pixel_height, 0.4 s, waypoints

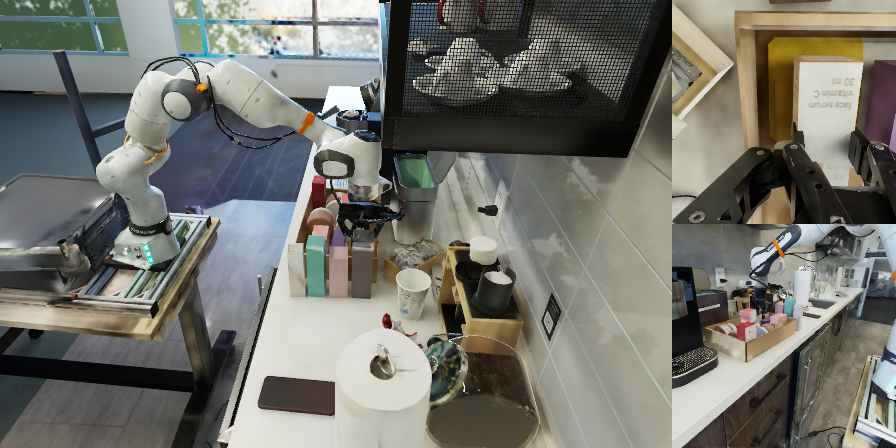R 71 784 1072, -2 100 -1, -99 -2 11, 35. Camera 862, 0 55 83, 100 0 0

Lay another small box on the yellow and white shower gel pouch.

R360245072501499499465
